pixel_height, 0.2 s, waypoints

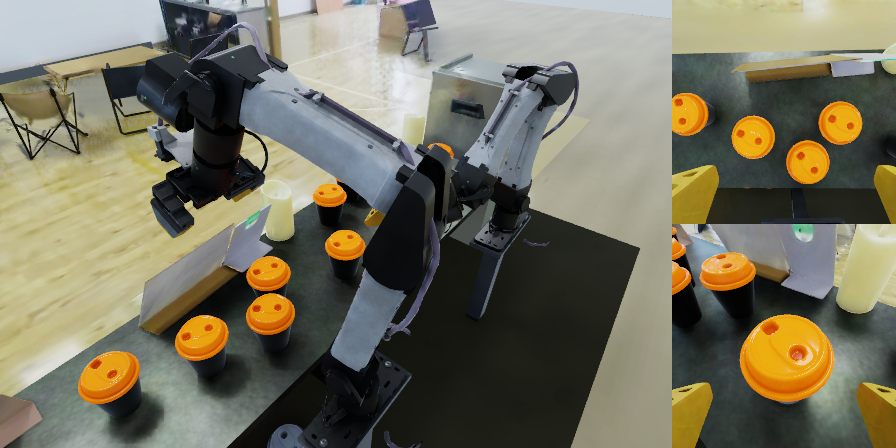R 76 552 679, -90 43 2, 3 2 100, 93. L -192 354 497, -33 89 31, 64 -3 77, 94. Camera 663, 0 61 79, 100 0 0

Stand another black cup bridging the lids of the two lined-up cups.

R366250069503500497501 L208209309
